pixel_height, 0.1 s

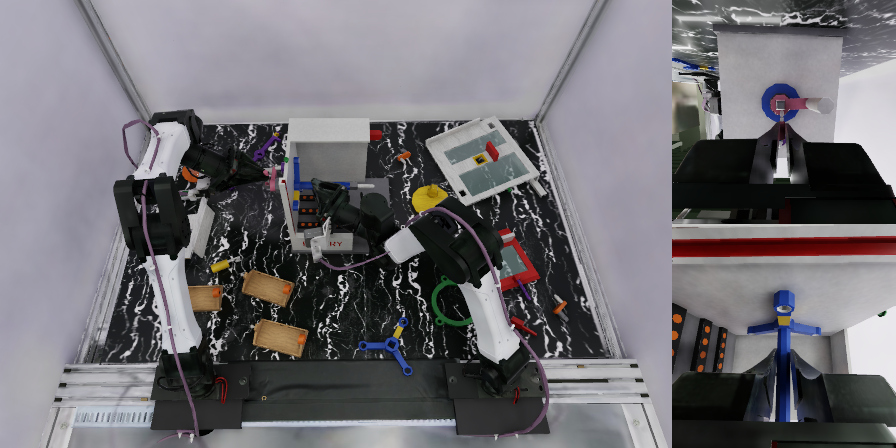R -61 829 602, -87 1 50, -1 -100 1, 18. L -187 797 613, 75 66 -1, -1 2 100, 9. Camera 959, -1 86 52, 100 1 0

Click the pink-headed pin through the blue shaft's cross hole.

R312189130501500500482 L261176160499501498491
